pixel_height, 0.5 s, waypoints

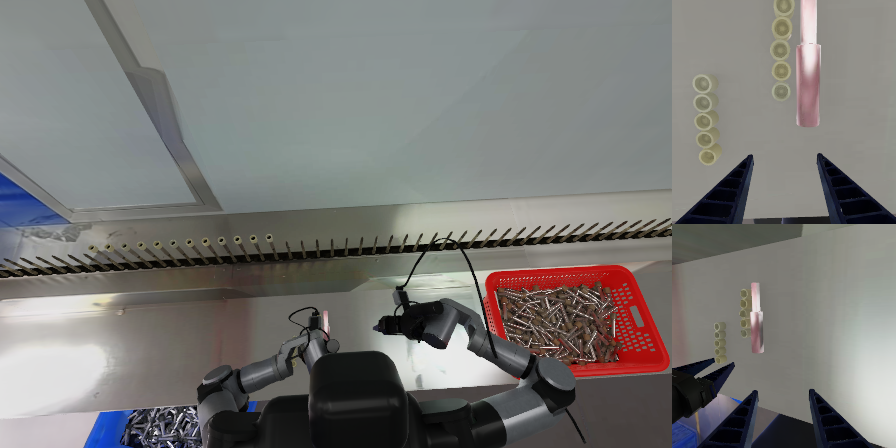R 147 1208 231, -48 86 18, 88 48 6, 41. L -57 1330 178, -1 98 20, 100 0 5, 53. Camera 1425, 0 89 45, 100 0 0

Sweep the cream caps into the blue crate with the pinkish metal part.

R383326222500500502501 L321351093500500500499
